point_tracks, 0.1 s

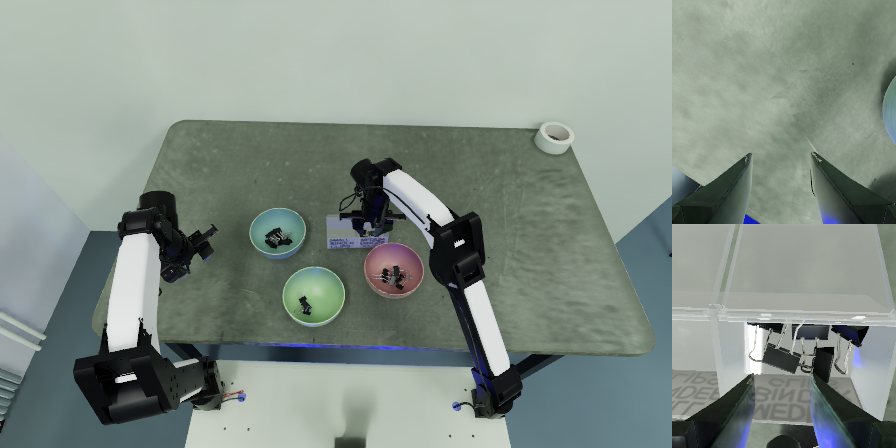R 87 28 1048, -9 59 80, 100 2 9, 32. L -310 90 854, 0 35 94, 76 -61 23, 35. Camera 922, 1 -56 -83
0: (375.7, 206.6, 0.952)
1: (358.8, 234.4, 1.046)
2: (377.7, 234.7, 1.050)
10: (173.7, 248.9, 0.742)
11: (205.5, 257.0, 0.860)
12: (184.4, 272.9, 0.848)

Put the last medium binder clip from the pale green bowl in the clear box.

0: (375.6, 205.8, 0.949)
1: (358.6, 233.6, 1.043)
2: (377.2, 233.9, 1.048)
10: (173.7, 249.1, 0.742)
11: (205.4, 257.2, 0.860)
12: (184.6, 272.8, 0.848)
